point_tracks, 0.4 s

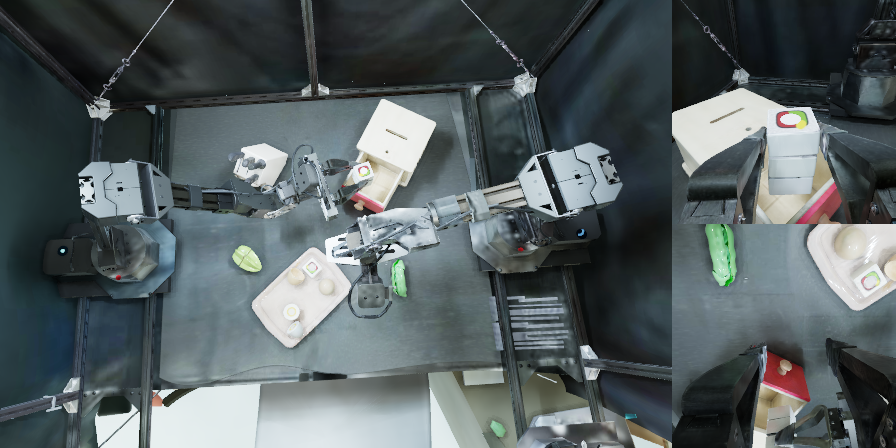R 59 58 853, 4 22 97, -100 8 2, 44. L 55 -112 918, 94 -32 8, 33 91 -24, 37. Camera 1030, 0 -24 -97
0: (366.3, 241.3, 0.736)
1: (379.5, 250.6, 0.852)
2: (349.1, 253.0, 0.854)
10: (309.7, 191.2, 0.908)
11: (364.7, 185.4, 0.911)
12: (355.9, 163.2, 0.925)

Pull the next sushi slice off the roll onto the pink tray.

0: (383.4, 196.2, 0.723)
1: (392.1, 208.6, 0.842)
2: (363.4, 218.6, 0.838)
10: (309.8, 191.2, 0.908)
11: (363.5, 182.1, 0.913)
12: (357.3, 166.4, 0.923)
